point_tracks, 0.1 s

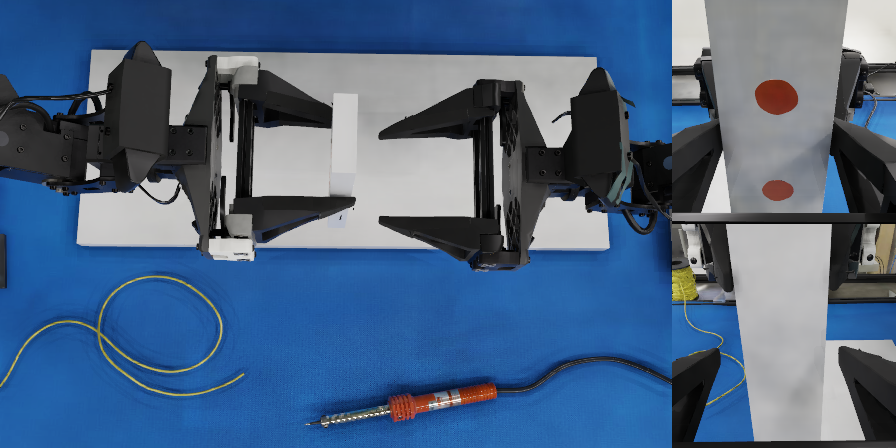R 51 -39 576, -100 -2 -1, 2 -98 19, 65. L 0 -48 543, 100 2 2, -2 98 -19, 54. Camera 771, 2 -20 -98
0: (547.3, 179.2, 0.578)
1: (399.0, 227.5, 0.568)
2: (399.3, 125.2, 0.585)
10: (177.2, 157.7, 0.541)
11: (334.8, 208.8, 0.536)
12: (336.5, 115.0, 0.550)

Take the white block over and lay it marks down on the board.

0: (529.0, 175.8, 0.577)
1: (379.9, 224.1, 0.567)
2: (380.9, 121.8, 0.584)
10: (179.0, 161.4, 0.542)
11: (336.7, 186.4, 0.541)
12: (337.7, 145.4, 0.547)
